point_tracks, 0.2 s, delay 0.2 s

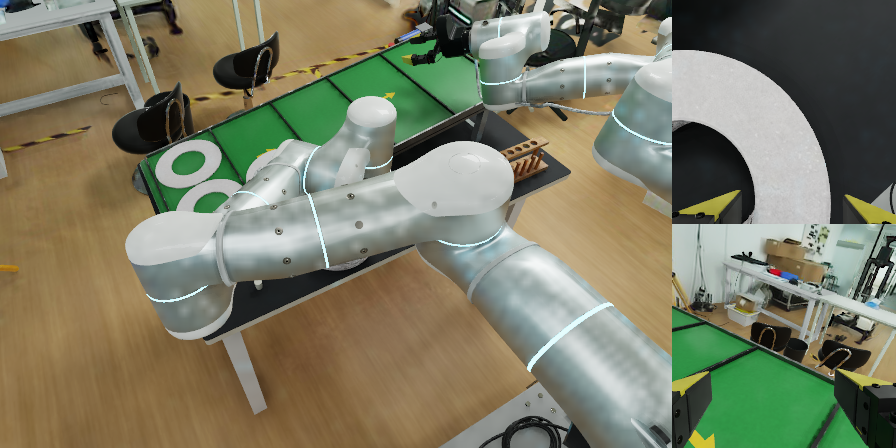R 222 -527 1368, -86 -6 51, 33 -82 47, 85. L 74 22 1166, 1 65 76, 96 20 -19, 59. Camera 958, -1 -65 -76
0: (448.6, 44.0, 1.307)
1: (405.0, 60.9, 1.343)
2: (413.8, 39.0, 1.393)
10: (366.5, 200.3, 1.075)
11: (379.8, 235.7, 1.158)
12: (349.8, 229.4, 1.173)

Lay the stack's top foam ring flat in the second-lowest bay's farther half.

10: (366.3, 201.5, 1.079)
11: (379.6, 236.8, 1.162)
12: (349.8, 230.4, 1.178)
